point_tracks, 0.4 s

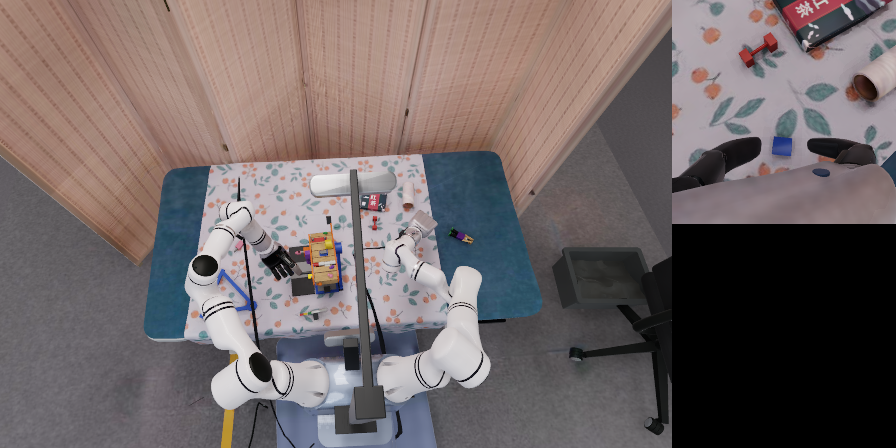R 265 9 1420, -34 11 93, 65 -69 32, 38, tips -9 94 124, -21 125 149, -26 82 95, -39 82 75, -56 86 66. L -113 158 1249, 92 38 -8, -1 22 98, 7, tips 12 97 107, 37 114 136, 39 81 90, 54 82 79, 65 87 60. Camera 1359, -2 -46 -89
0: (428.1, 222.9, 1.308)
1: (404.7, 232.3, 1.410)
2: (414.3, 221.0, 1.429)
3: (-0.009, 0.094, 0.124)
4: (-0.021, 0.125, 0.149)
5: (-0.026, 0.082, 0.095)
6: (-0.039, 0.082, 0.075)
7: (-0.056, 0.086, 0.066)
10: (266.1, 259.2, 1.258)
11: (300.8, 274.3, 1.262)
12: (300.1, 273.5, 1.236)
13: (0.012, 0.097, 0.107)
14: (0.037, 0.114, 0.136)
15: (0.039, 0.081, 0.090)
16: (0.054, 0.082, 0.079)
17: (0.065, 0.087, 0.060)

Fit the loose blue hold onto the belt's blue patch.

0: (430.3, 230.0, 1.323)
1: (406.2, 238.6, 1.425)
2: (417.5, 226.8, 1.446)
3: (-0.009, 0.095, 0.124)
10: (266.1, 259.2, 1.258)
11: (300.7, 274.1, 1.259)
12: (300.2, 273.6, 1.239)
13: (0.013, 0.097, 0.108)
14: (0.037, 0.113, 0.136)
